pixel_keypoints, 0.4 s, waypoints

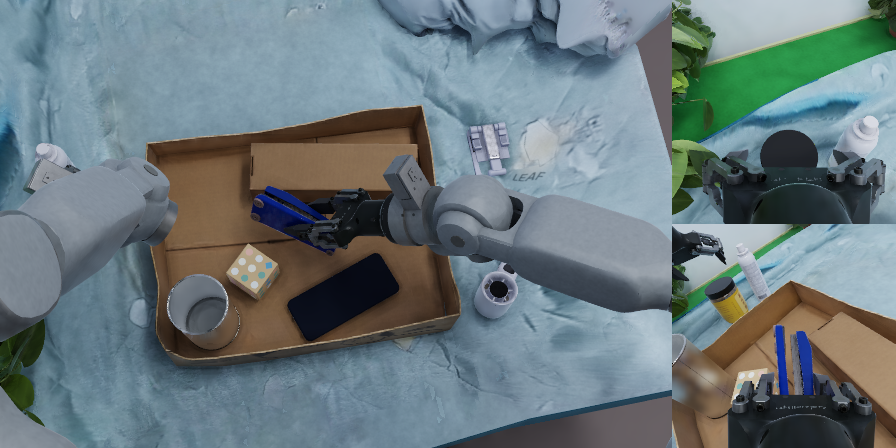R -56 -7 1218, -77 0 64, 48 -66 58, 46. L -421 -6 1173, -62 6 78, 32 -89 32, 101. Camera 1261, 0 -33 -94

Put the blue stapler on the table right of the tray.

R627449482557446501564435478 L234485500222435501183554499
